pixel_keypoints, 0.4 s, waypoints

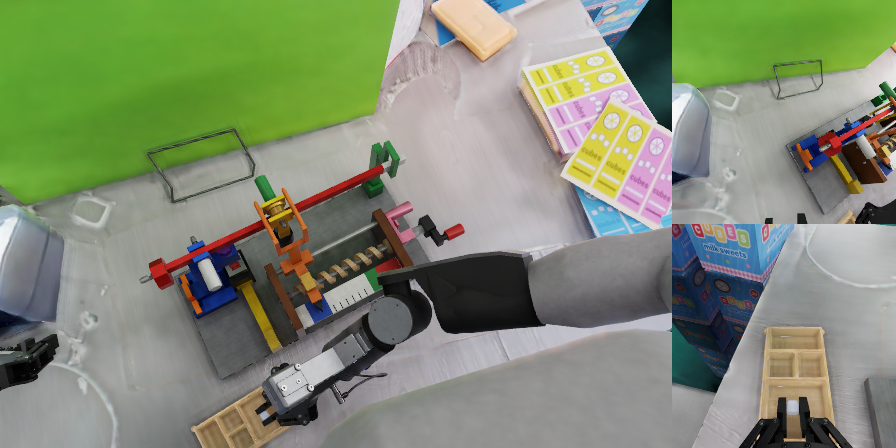R -98 270 868, -69 60 40, -53 -80 29, 11. L -334 136 679, 24 -21 95, 96 -8 -26, 23. Camera 928, 0 -34 -94

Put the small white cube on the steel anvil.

R476643330424709378416681376 L126759500221681499185683501
